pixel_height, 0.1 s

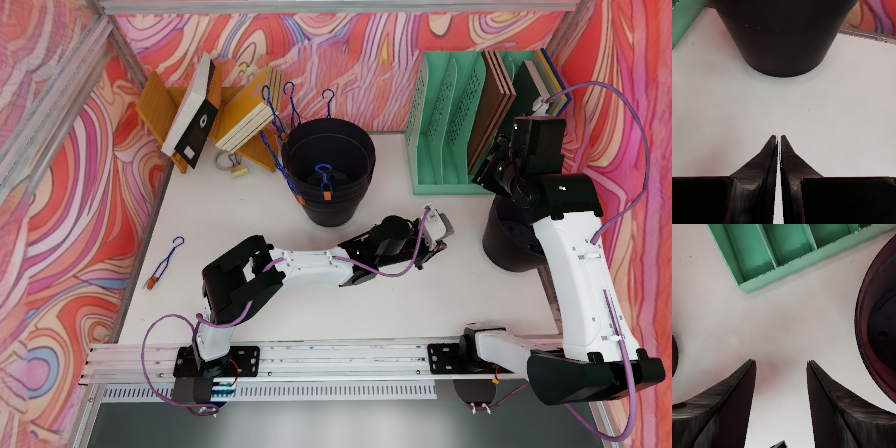R 321 547 438, 19 59 78, 91 19 -36, 35. L 249 689 343, 94 16 30, 30 0 -95, 3. Camera 849, -1 86 50, 100 1 0

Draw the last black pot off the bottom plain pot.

R510179311507518500501 L457245159499496499499
